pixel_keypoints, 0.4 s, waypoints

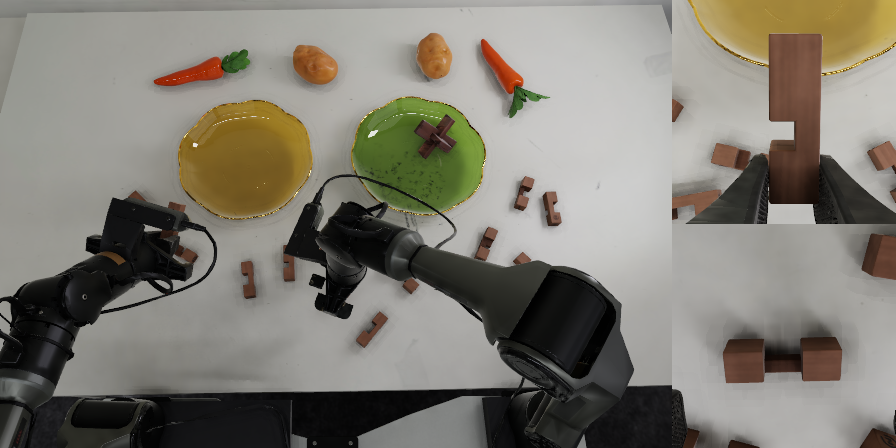R 16 91 811, 1 36 93, 35 -88 33, 89. L -249 25 733, 18 -25 95, 96 27 -11, 17. Camera 850, 0 -37 -93

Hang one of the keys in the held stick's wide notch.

R507549502496626503517539501 L282567490338524491324518489
